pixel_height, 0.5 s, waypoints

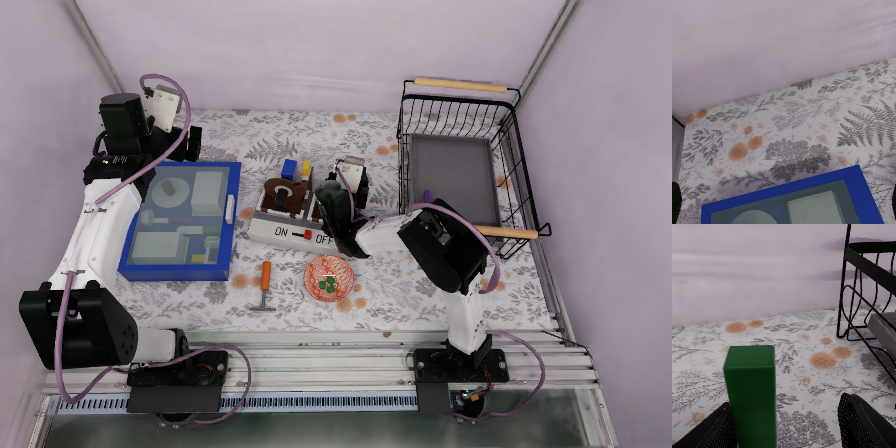R 71 791 602, 22 17 96, 97 -2 -22, 43. L -307 630 587, 5 47 88, 97 19 -16, 94. Camera 937, 3 87 50, 100 -4 0

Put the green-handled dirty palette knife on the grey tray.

R348166153502496502501 L174125307500500500500
